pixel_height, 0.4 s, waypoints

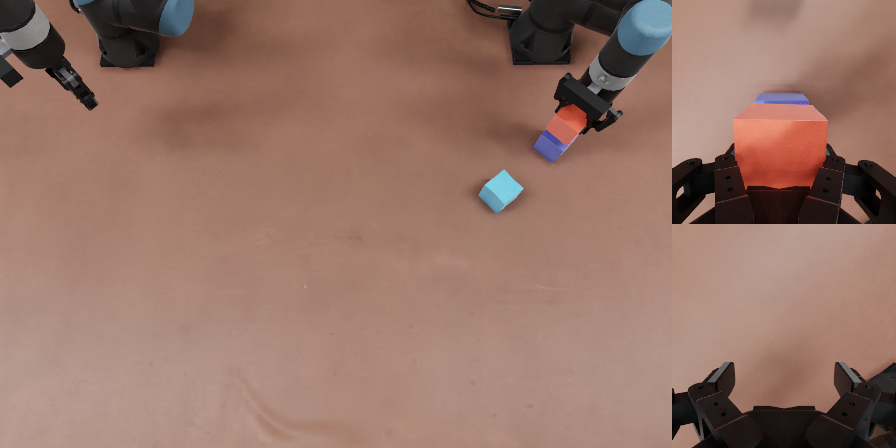R -494 767 539, 0 100 0, -72 0 69, 85. L 495 928 566, 1 100 0, -68 1 73, 51. Camera 1047, -2 94 33, 100 2 0

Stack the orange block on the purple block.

R077090279500500500499 L570123105501500501460
